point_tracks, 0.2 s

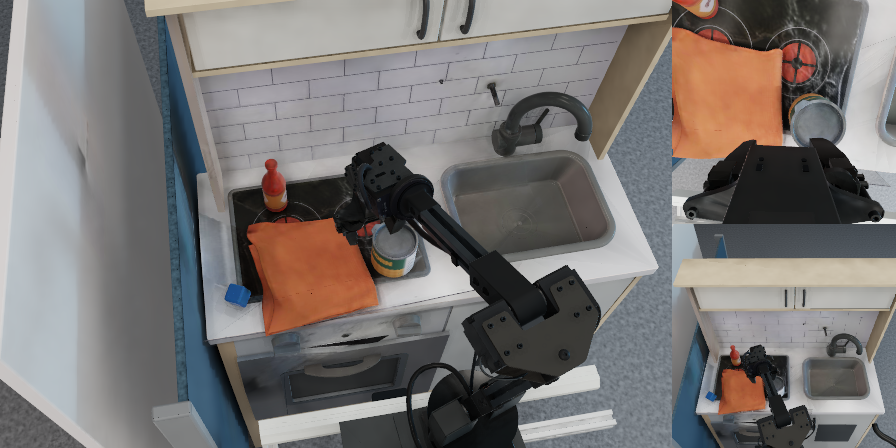R 45 5 898, -1 44 90, 95 -27 14, 45. Camera 886, 0 -51 -86
0: (377.0, 181.3, 0.790)
1: (347.1, 234.7, 0.893)
2: (394.9, 221.1, 0.903)

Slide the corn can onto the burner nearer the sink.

0: (424.8, 220.5, 0.790)
1: (383.6, 256.6, 0.898)
2: (421.5, 240.0, 0.910)
